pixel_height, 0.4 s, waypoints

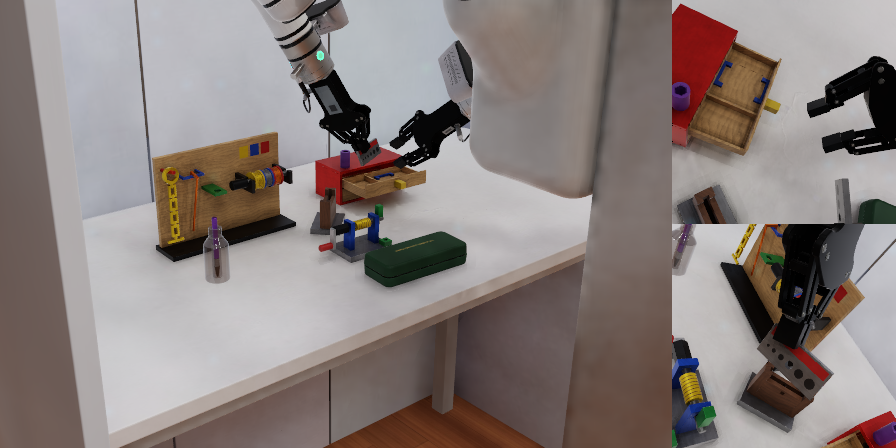R 109 447 1380, -70 64 31, -12 -54 84, 35. L 40 414 1307, 47 87 15, 76 -32 -56, 5. Camera 578, 0 39 92, 100 0 0

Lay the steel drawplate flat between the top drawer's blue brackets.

R401146144523477504501 L361147163501500500495
